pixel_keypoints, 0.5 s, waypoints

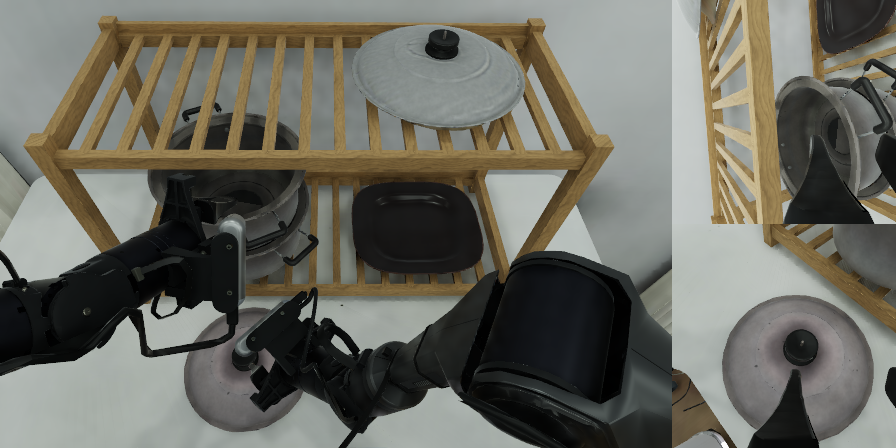R -91 187 651, -53 8 84, 64 -61 46, 66. L -129 -2 525, 37 -33 87, -7 92 38, 41. Camera 742, 1 -61 -79

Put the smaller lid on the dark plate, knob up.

R462719499404729499444667497 L318558500392535502390457498
